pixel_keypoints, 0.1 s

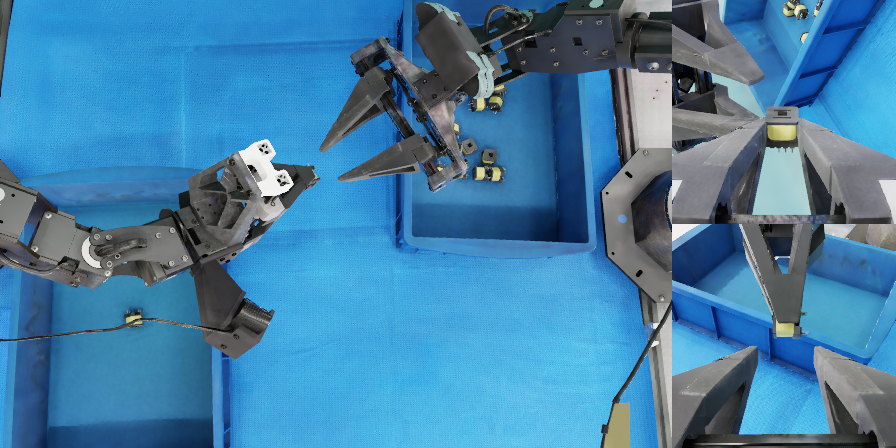R 3 -64 604, -84 53 11, -51 -85 14, 30. L -38 -40 600, 72 -32 61, -47 42 78, 14. Camera 802, 4 -21 -98

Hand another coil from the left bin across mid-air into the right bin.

R603308502513442501485373502 L356499499458448490466433508
